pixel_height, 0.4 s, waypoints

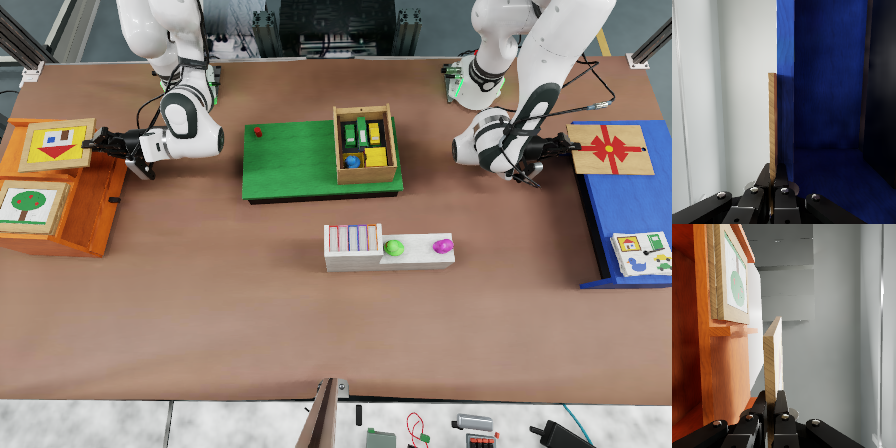R -670 778 485, -100 -2 -6, 2 -100 2, 9. L 689 877 529, 100 1 1, -1 100 0, 5. Camera 1049, -1 95 32, 100 1 0

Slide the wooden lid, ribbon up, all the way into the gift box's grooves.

R148153269504464496491 L575148172500500500495
